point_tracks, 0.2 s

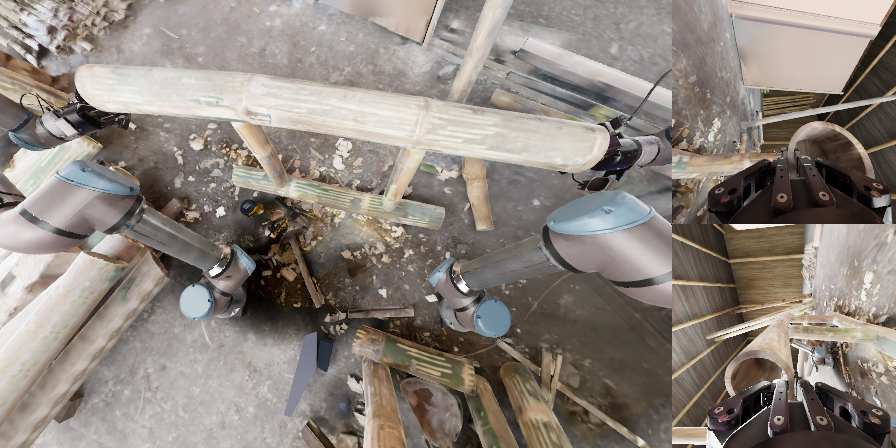R 543 -155 552, -99 12 -8, -5 28 96, 11. L -586 -343 638, 95 -31 -4, -13 -27 -95, 13. Camera 969, -2 -25 -97
0: (602.6, 155.8, 0.562)
1: (565.4, 156.6, 0.537)
2: (552.5, 163.7, 0.567)
10: (89.5, 116.3, 0.643)
11: (122.0, 97.6, 0.622)
12: (133.9, 106.8, 0.653)

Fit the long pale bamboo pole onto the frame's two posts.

0: (599.0, 157.2, 0.570)
1: (559.8, 159.4, 0.550)
2: (551.7, 163.8, 0.570)
10: (92.6, 118.3, 0.651)
11: (127.1, 101.7, 0.636)
12: (134.1, 107.1, 0.655)
